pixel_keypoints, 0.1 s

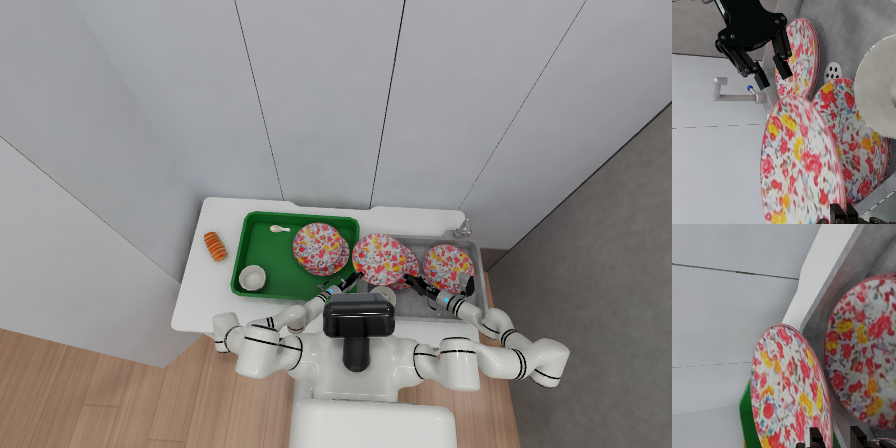R 264 204 1315, -67 -34 65, 31 67 67, 26. L 92 190 1335, 67 -36 65, -31 66 68, 2. Camera 1435, 0 -46 -89

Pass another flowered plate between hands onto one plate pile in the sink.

R594603516566575516567584510 L503599500524578497525575503
